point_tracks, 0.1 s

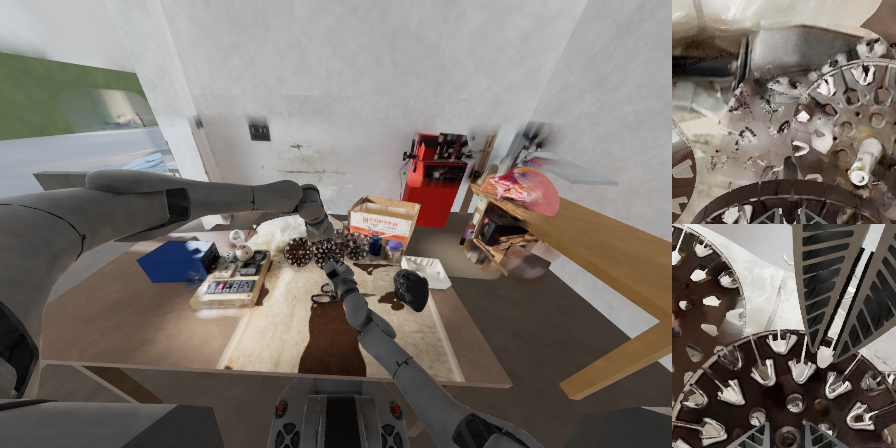R -28 149 829, -31 -36 88, 77 -63 2, 13. L -48 81 830, 8 44 90, 97 -24 3, 6. Base. Camera 641, 1 -85 -53
0: (338.3, 273.8, 0.723)
1: (326.7, 260.1, 0.829)
2: (332.5, 255.3, 0.829)
10: (320.8, 231.5, 0.723)
11: (327.9, 241.7, 0.830)
12: (322.2, 243.1, 0.830)
base: (0.000, 0.000, 0.000)

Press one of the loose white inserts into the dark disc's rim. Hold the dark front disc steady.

0: (338.4, 273.7, 0.723)
1: (327.0, 259.8, 0.829)
2: (332.3, 255.5, 0.829)
10: (321.0, 229.6, 0.726)
11: (327.6, 239.8, 0.835)
12: (322.9, 240.9, 0.834)
base: (0.000, 0.000, -0.001)
